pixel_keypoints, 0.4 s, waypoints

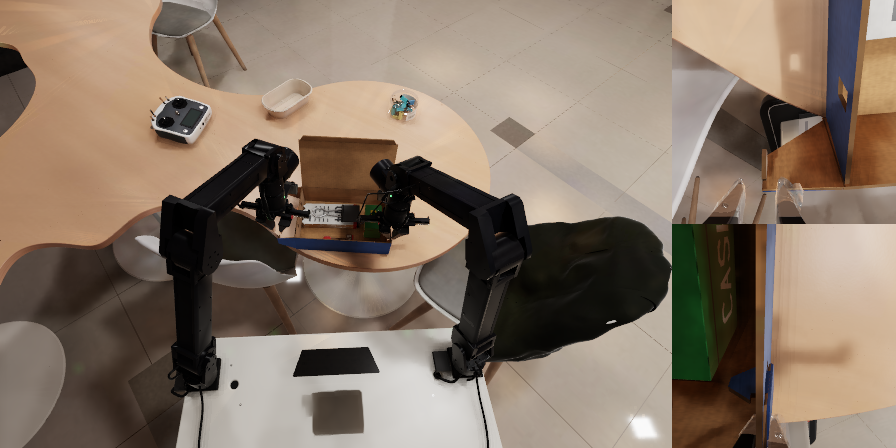R 145 34 933, -1 58 81, 100 6 -2, 5. L -153 15 921, -3 64 77, 98 16 -10, 16. Camera 875, 1 -53 -85

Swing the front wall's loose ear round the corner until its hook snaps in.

R561478502551519502558519502 L442463494464509498432510494
